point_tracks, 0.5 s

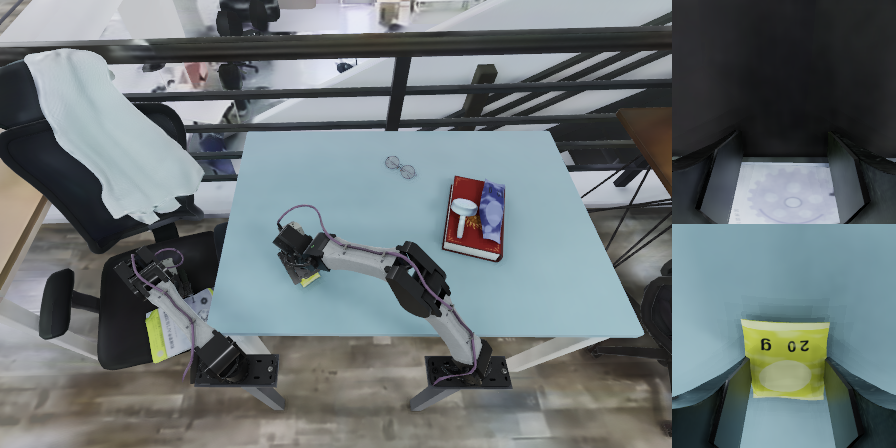R -92 140 1047, -26 14 95, 83 -47 30, 56. L -594 276 1345, -14 19 97, 91 -35 20, 66. Camera 974, -1 -55 -84
0: (313.1, 270.2, 0.933)
1: (294.0, 277.5, 1.036)
2: (315.8, 264.4, 1.059)
10: (171.3, 296.6, 1.228)
11: (192.2, 291.7, 1.354)
12: (169.7, 300.5, 1.336)

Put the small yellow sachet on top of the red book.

0: (313.1, 270.2, 0.933)
1: (299.9, 274.0, 1.042)
2: (310.1, 267.8, 1.053)
10: (170.6, 308.4, 1.206)
11: (191.7, 302.1, 1.331)
12: (169.0, 310.5, 1.315)
